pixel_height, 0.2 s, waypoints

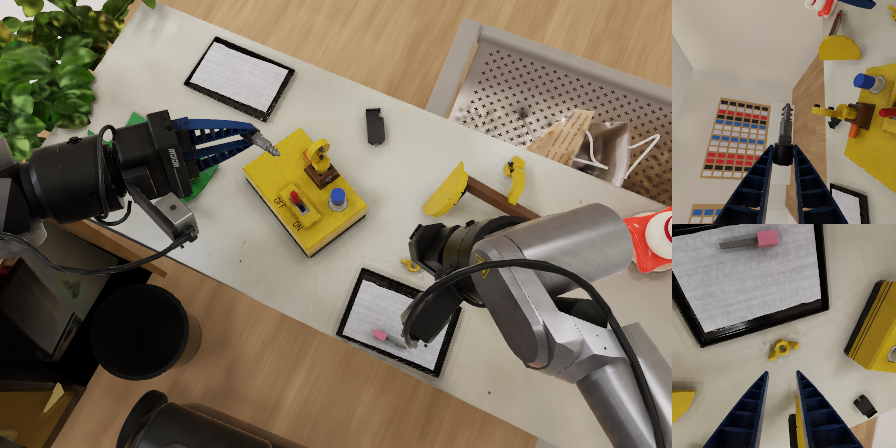R 133 690 156, -17 97 19, -81 -25 54, 27. L -114 561 283, 92 16 35, -5 95 -29, 20. Camera 758, 0 96 29, 100 0 0

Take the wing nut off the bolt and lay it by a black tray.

R450259067515535522499 L252121163505509494480
